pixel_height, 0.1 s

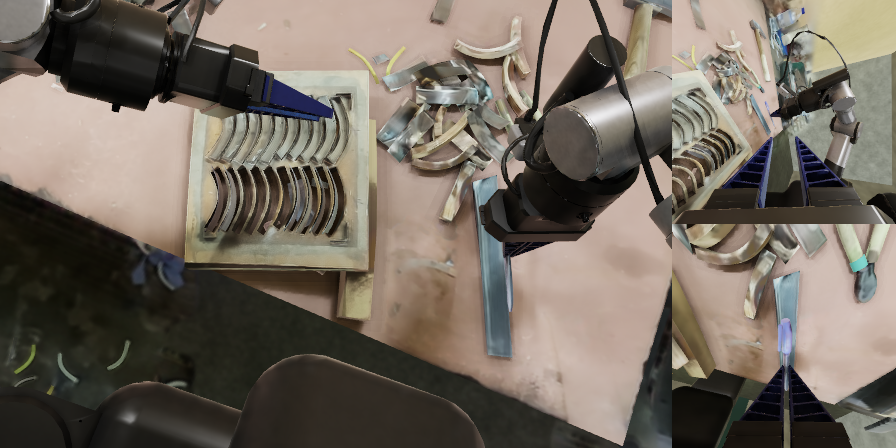R 298 785 129, -3 98 -18, 100 4 4, 7. L 45 616 236, 95 31 -8, 28 -93 -25, 35. Camera 854, 10 98 20, 99 -10 0

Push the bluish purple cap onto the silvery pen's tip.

R503255042498500496493 L317110239500499500501
